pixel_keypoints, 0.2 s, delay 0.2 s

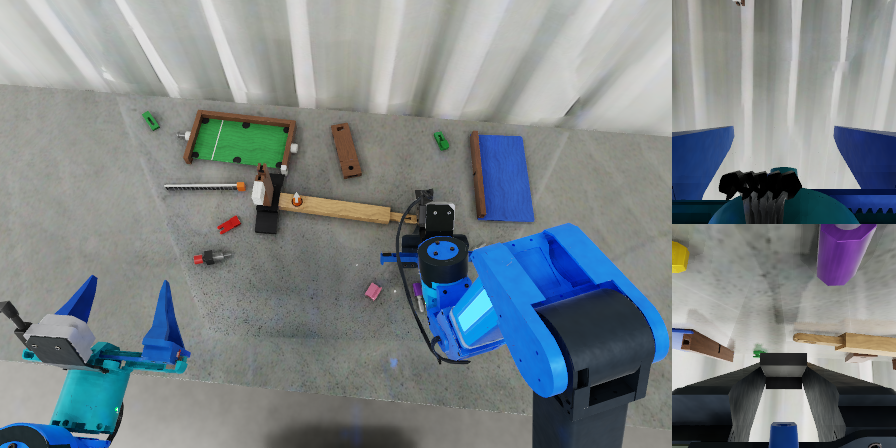R 161 12 760, 3 -55 84, -100 1 4, 30. L -234 73 483, 8 -88 46, -100 -5 8, 84. Camera 750, 0 -38 -92

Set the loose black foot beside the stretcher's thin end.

R602574527608508517586503517 L257769500
